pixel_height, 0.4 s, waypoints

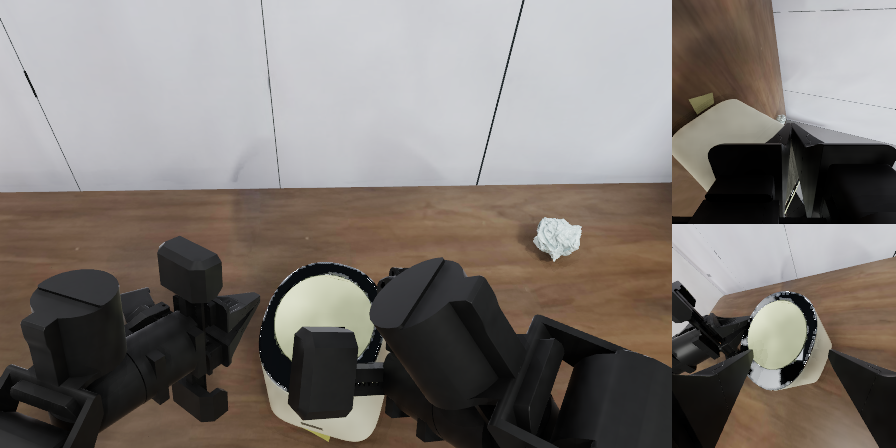R 26 394 248, -41 61 67, 91 35 23, 86. L -92 422 322, 59 28 75, 6 -95 30, 0. Camera 599, 0 69 72, 100 0 0

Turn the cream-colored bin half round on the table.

R373303241502479466499 L235312219511500494499
